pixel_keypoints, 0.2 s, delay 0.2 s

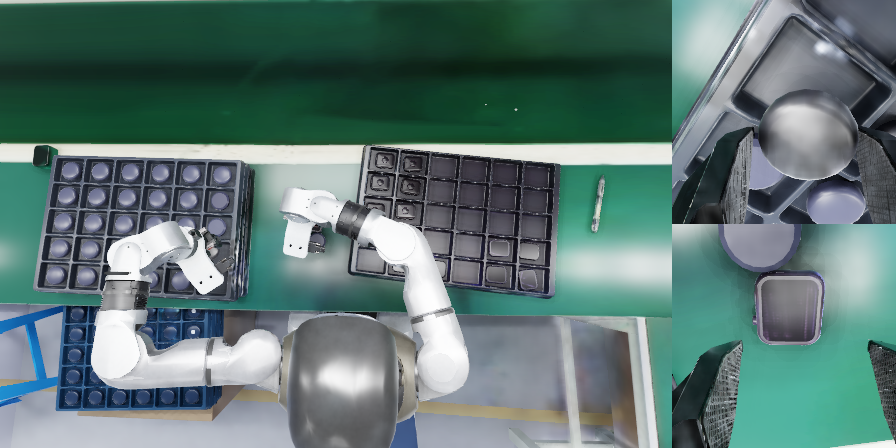R -57 -9 786, 4 14 99, -97 -22 7, 53. L -261 57 721, 4 15 99, -84 54 -5, 41. Camera 838, -4 -13 -99

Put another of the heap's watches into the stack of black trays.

R473485565495502556463491556 L346542534368557530389538523
